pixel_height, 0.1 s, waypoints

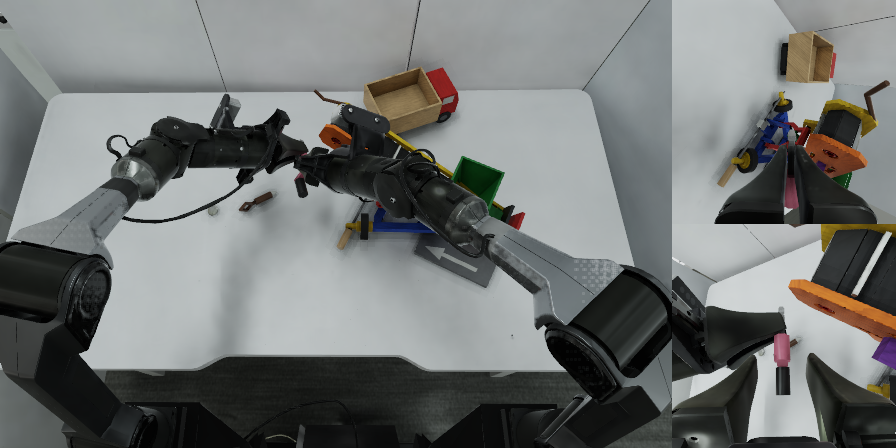R -42 647 380, -54 68 51, 82 57 10, 41. L -73 667 425, 72 59 35, 53 -81 27, 6. Camera 847, -2 92 40, 100 2 0

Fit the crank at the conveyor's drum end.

R313166192498501499500 L298150180500500500494
